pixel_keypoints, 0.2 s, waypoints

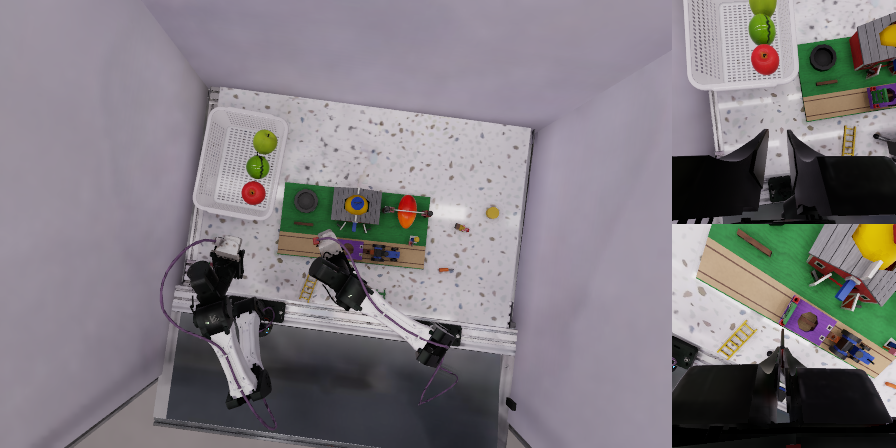R -3 114 1271, -19 -41 89, 91 -42 0, 2. L -285 77 1191, 19 -71 68, 97 24 -1, 25. Camera 1429, -1 -4 -100

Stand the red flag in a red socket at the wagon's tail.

R507585515497555514501553514
